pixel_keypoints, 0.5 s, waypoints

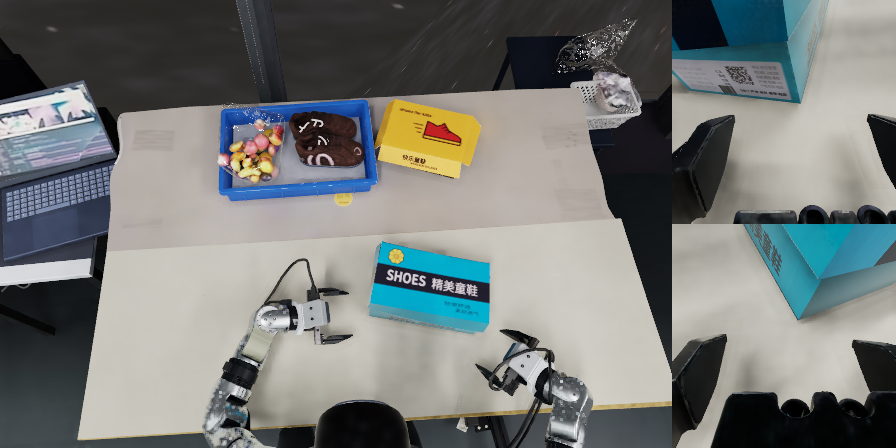R 317 253 999, -57 -29 77, 60 -79 15, 83. L 20 190 1037, 91 1 40, 9 97 -24, 82. Camera 1063, -2 -42 -91

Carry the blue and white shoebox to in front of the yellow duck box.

R711743490643729490673661491 L450646492507681491502603493
